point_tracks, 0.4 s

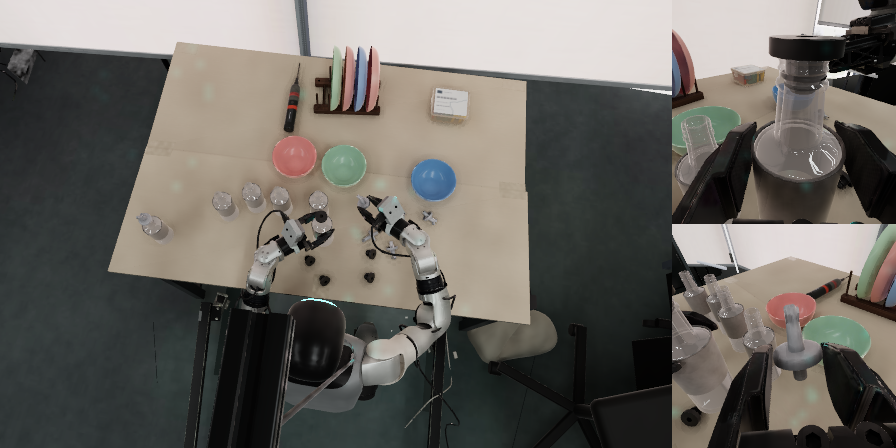R 75 -50 1242, -71 -56 43, 69 -65 31, 33. L -29 -4 1252, 85 -49 18, 52 79 -33, 53. Camera 1367, 0 -29 -96
0: (402.4, 230.9, 1.191)
1: (358.6, 210.8, 1.234)
2: (372.7, 197.4, 1.250)
10: (283.6, 246.2, 1.231)
11: (332.2, 234.0, 1.240)
12: (317.4, 211.4, 1.264)

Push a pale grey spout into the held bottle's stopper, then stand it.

0: (387.2, 235.8, 1.162)
1: (344.0, 209.5, 1.187)
2: (355.3, 199.2, 1.203)
10: (287.5, 245.4, 1.236)
11: (335.1, 232.6, 1.246)
12: (323.0, 213.3, 1.267)
